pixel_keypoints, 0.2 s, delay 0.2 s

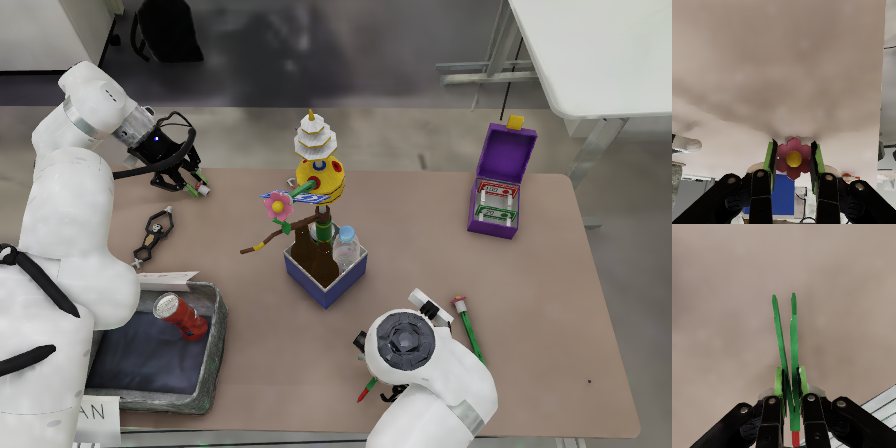R 90 256 879, 3 35 93, 80 56 -24, 14. L -325 -89 1139, 58 63 52, 43 -78 46, 33. Camera 952, 0 -51 -86

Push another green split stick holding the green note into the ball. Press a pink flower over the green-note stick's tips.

R576668451554672456568689459 L324390500365439493361448507
